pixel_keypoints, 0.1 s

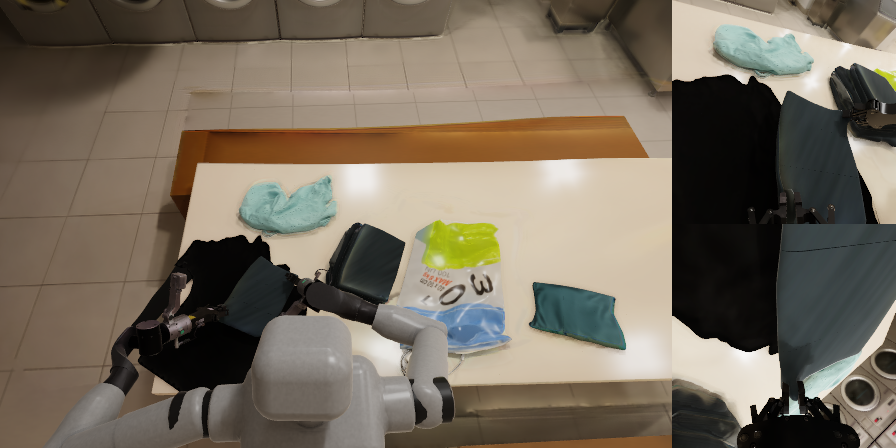R -142 190 1347, -36 -4 93, -77 -55 -32, 9. L -373 274 1278, 52 -15 84, 85 8 -51, 10. Camera 1351, 0 -51 -86

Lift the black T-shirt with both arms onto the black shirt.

R461597505453589503450585505 L351652509383633511379631507
